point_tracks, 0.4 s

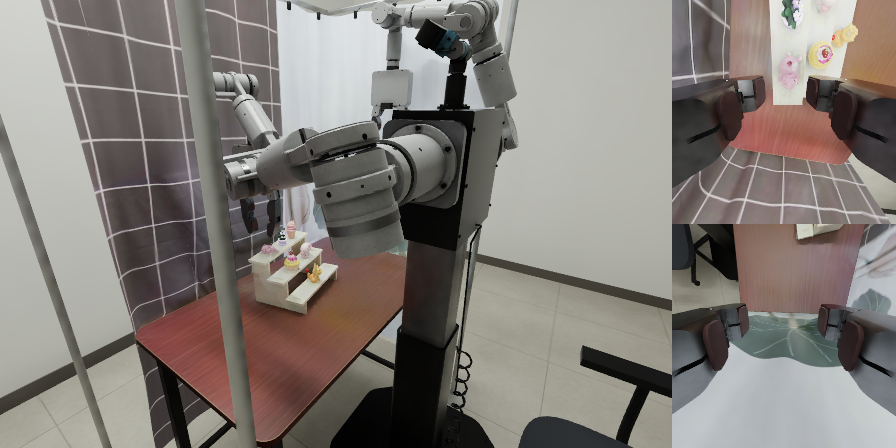R 208 -310 1316, -2 95 31, -80 -20 56, 101. L -246 24 1091, -1 94 34, 91 15 -40, 67. Camera 651, 0 -94 -34
0: (389.7, 115.8, 1.279)
1: (401.3, 148.2, 1.282)
2: (374.5, 146.1, 1.350)
10: (259.8, 196.3, 1.051)
11: (273.1, 233.2, 1.074)
12: (252.0, 229.2, 1.108)

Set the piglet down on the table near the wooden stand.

0: (389.7, 115.7, 1.279)
1: (401.3, 148.1, 1.282)
2: (374.5, 146.1, 1.350)
10: (261.7, 203.9, 1.057)
11: (274.6, 240.3, 1.081)
12: (254.2, 236.2, 1.114)
